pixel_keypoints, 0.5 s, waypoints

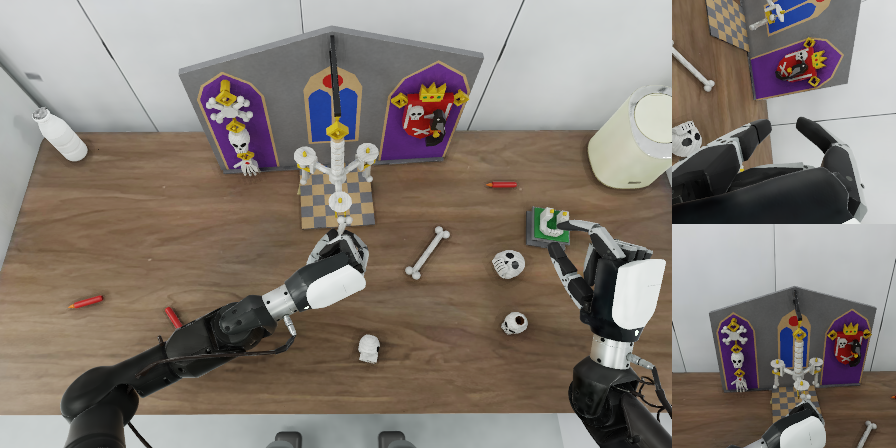R 321 17 649, -42 -61 68, 11 -77 -63, 23, tips -8 133 178, -5 177 172, -12 129 110, -34 125 105, -51 127 109. L 8 13 785, 0 -74 67, 100 5 6, 8, tips 50 142 167, 46 171 161, 41 131 105, 62 128 97, 78 128 96. Camera 849, 0 -41 -91

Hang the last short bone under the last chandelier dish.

R793607501714537503729498497t500501500i500499500m500500500 L502595506508510505497510507t500500500i500500500
